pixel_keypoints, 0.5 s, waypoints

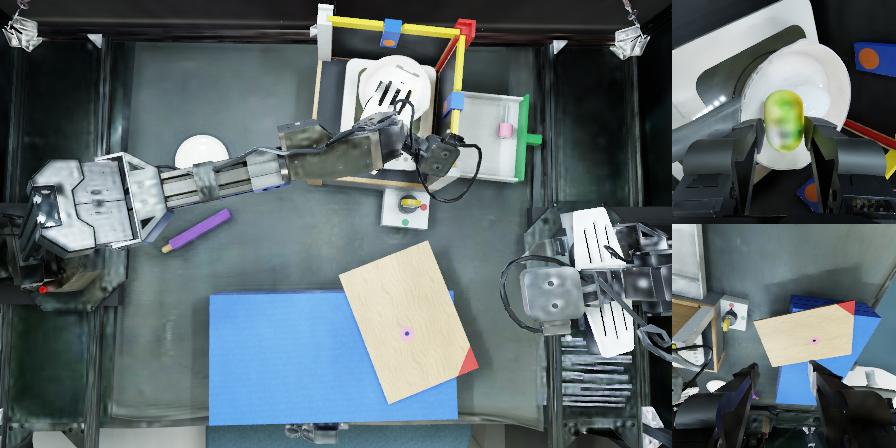R 247 71 553, -34 13 93, 14 99 -8, 45. L 85 -192 703, 24 -45 86, 38 -77 -51, 29. Camera 848, 2 -8 -100

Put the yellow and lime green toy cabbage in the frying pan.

R785583501690543501700626500 L540352512554314521549331500
